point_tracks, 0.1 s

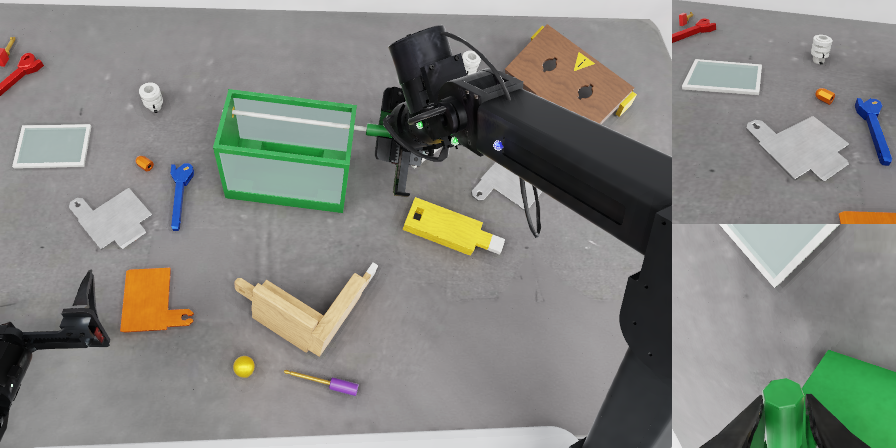R 64 -126 749, -27 -7 96, -13 99 3, 17. L -328 66 607, 0 -71 71, 100 -4 -5, 113. Camera 704, 5 -46 -89
0: (420.6, 121.1, 0.634)
1: (385.3, 117.3, 0.749)
2: (381.7, 144.3, 0.750)
10: (-12.6, 384.6, 0.522)
11: (96.2, 282.4, 0.604)
12: (-22.5, 286.9, 0.610)

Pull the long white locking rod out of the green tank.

0: (450.1, 124.1, 0.633)
1: (411.5, 126.5, 0.749)
2: (409.6, 141.3, 0.750)
